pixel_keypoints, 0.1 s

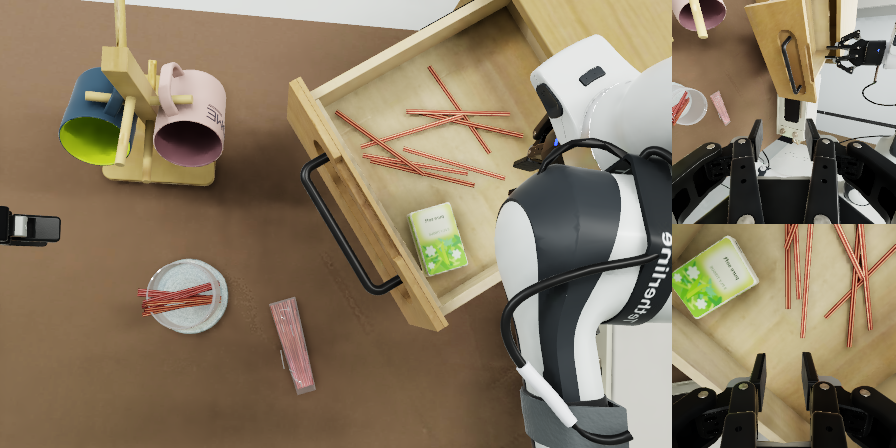R 200 -47 722, -15 9 98, 23 -97 13, 29. L -257 7 589, 82 6 57, 57 -9 -81, 44. Camera 1010, 9 -10 -99

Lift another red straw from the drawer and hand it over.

R730395557677461549688393549 L095500500216508497199516503
